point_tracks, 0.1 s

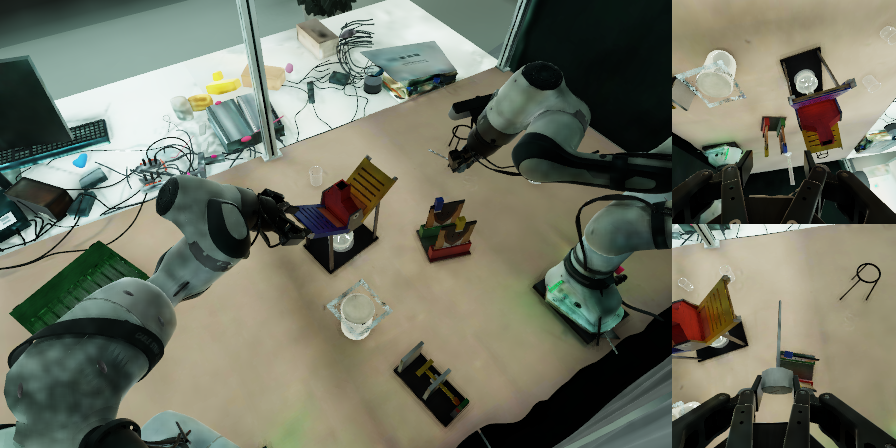R 320 -150 1076, -15 30 94, 93 -29 24, 36. L -82 -6 981, 57 10 81, -45 -79 42, 63. Camera 1154, 0 -60 -80
0: (483.6, 142.8, 0.963)
1: (451.6, 168.4, 1.069)
2: (470.3, 162.8, 1.082)
10: (264.2, 215.3, 0.883)
11: (293.6, 207.8, 0.998)
12: (308.3, 235.7, 0.964)

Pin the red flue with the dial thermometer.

0: (473.8, 160.6, 0.959)
1: (445.6, 180.5, 1.069)
2: (452.3, 178.4, 1.075)
10: (264.1, 215.2, 0.883)
11: (293.5, 207.8, 0.998)
12: (308.1, 235.5, 0.964)
